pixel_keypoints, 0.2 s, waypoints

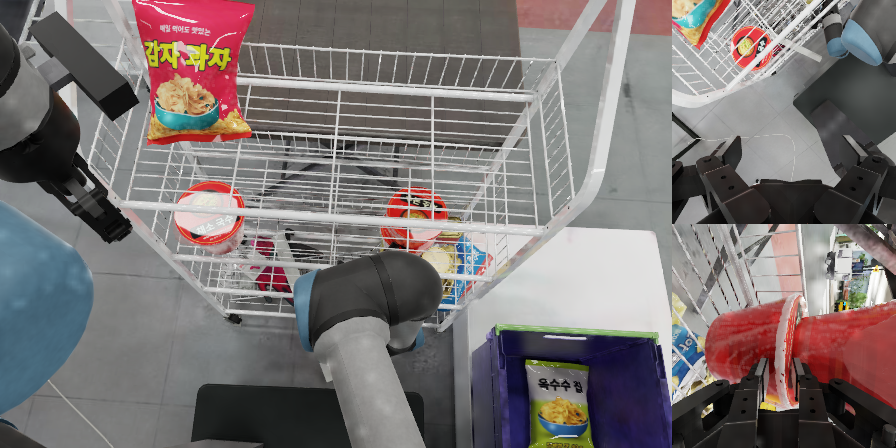R 134 70 1206, 53 -60 60, 19 -60 -77, 22. L -239 -24 485, -3 37 93, 71 66 -25, 85. Camera 756, 0 -36 -93

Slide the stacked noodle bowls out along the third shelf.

R531592498553547491556539505
